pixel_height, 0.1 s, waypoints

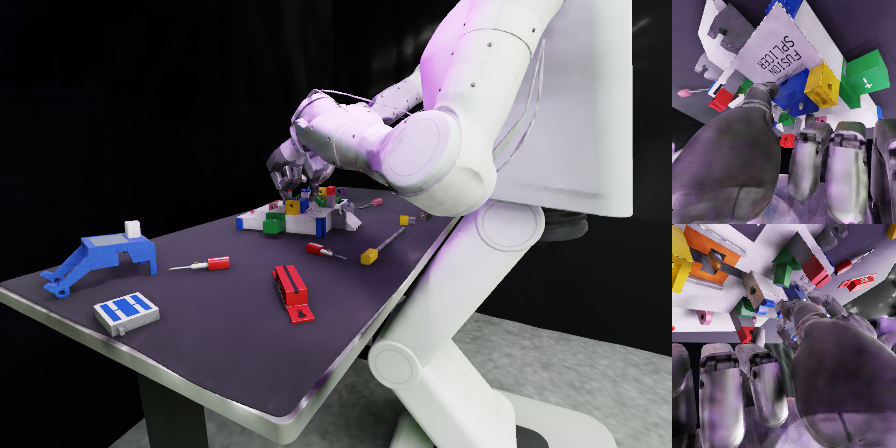R -63 126 924, -19 86 -47, 94 2 -33, 31, tips -40 -75 199, -36 -113 198, -18 -75 99, 1 -78 90, 19 -87 80. L -92 159 829, 7 97 25, -96 0 29, 53, tips -49 66 200, -48 128 200, -17 75 101, 3 76 93, 21 82 84. Camera 243, 0 26 97, 100 0 0

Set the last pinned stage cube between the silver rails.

R313180117500500500502t500499500i500501500 L298192100499499499502t500501500i500499500r500500500
